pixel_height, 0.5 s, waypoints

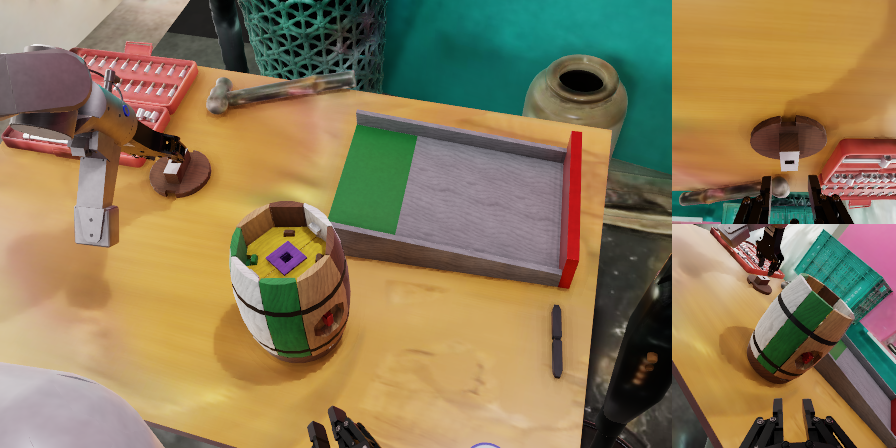R -56 621 248, -25 25 93, 75 -55 35, 18. L -290 655 659, 9 86 50, -98 0 18, 34. Camera 725, -6 78 62, 100 8 0

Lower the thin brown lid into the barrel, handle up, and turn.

R328426105500500500499 L175163031500500501501
